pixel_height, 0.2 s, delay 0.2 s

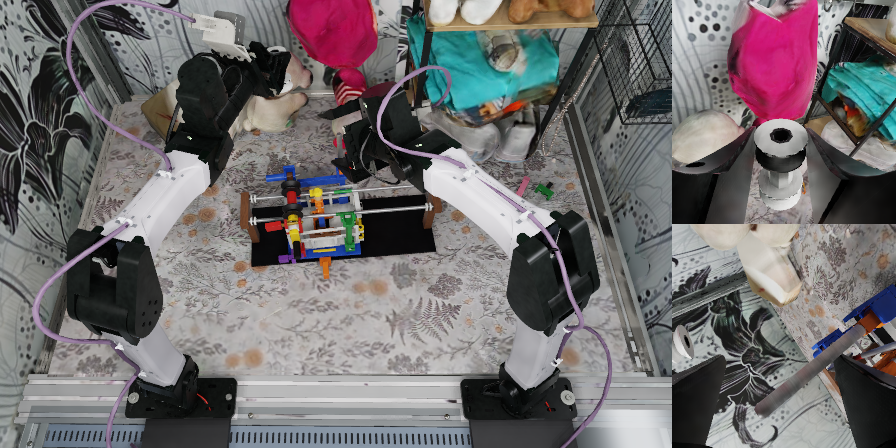R -29 720 586, -44 57 69, 24 82 -53, 89. L -128 599 677, 43 -10 90, 88 -18 -44, 40. Camera 963, -3 87 49, 100 3 0

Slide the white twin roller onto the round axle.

R331130256504501501501 L275053363500500500460
